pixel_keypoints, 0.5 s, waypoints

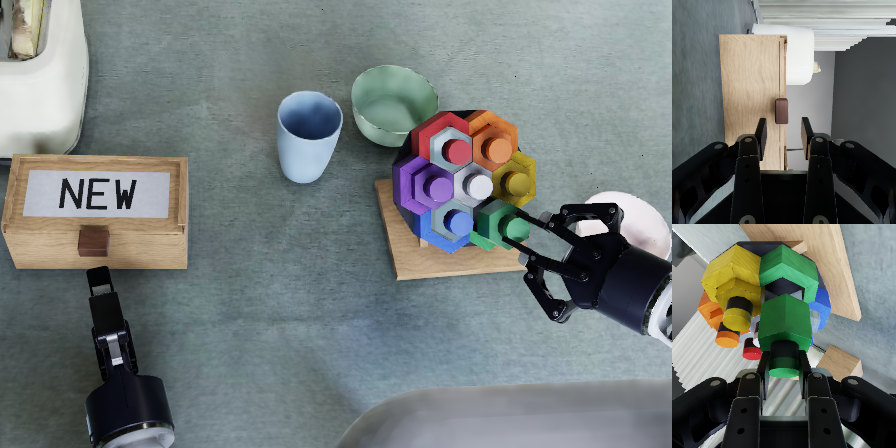R 199 8 892, -70 -41 58, -47 88 6, 27. L -238 64 840, -32 -82 47, 13 -53 -84, 36. Camera 845, 13 -54 -83

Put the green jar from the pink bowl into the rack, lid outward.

R784585500688499501679523500 L291746507264567509269603504
